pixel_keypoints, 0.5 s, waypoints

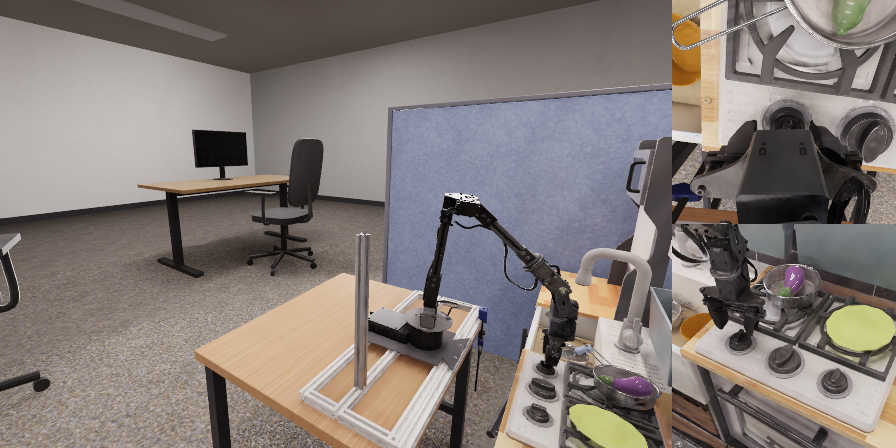R 471 288 714, 2 98 20, -47 19 -86, 43. Camera 477, 0 -98 -22

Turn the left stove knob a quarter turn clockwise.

R716629502710693499712715507
